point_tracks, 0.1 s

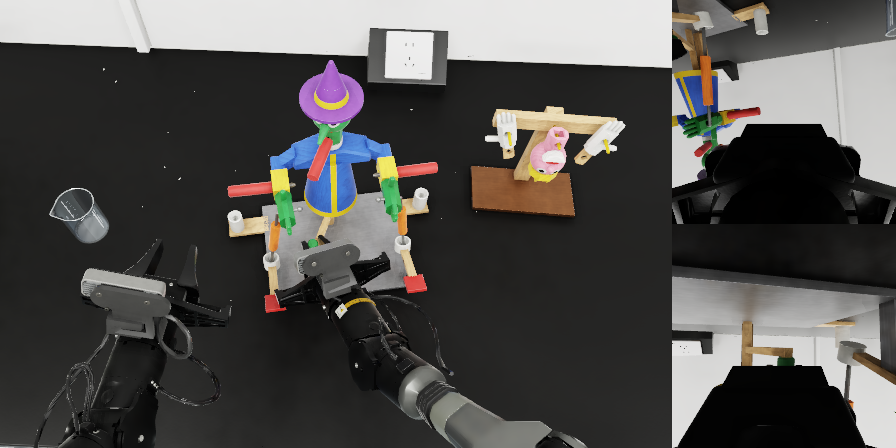R -31 35 845, -33 -58 74, -93 31 -18, 20. L -194 37 692, 10 -78 62, -98 -18 -6, 35. Camera 824, 1 -49 -87
0: (342.9, 303.6, 0.756)
1: (327.5, 243.8, 0.849)
2: (302.2, 252.3, 0.842)
10: (143.7, 344.9, 0.618)
11: (151.9, 250.7, 0.691)
12: (197.1, 258.5, 0.694)

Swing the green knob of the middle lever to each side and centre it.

0: (356.7, 307.0, 0.753)
1: (347.3, 245.0, 0.846)
2: (322.2, 251.2, 0.841)
10: (143.7, 344.9, 0.617)
11: (151.3, 250.5, 0.690)
12: (197.7, 258.6, 0.694)
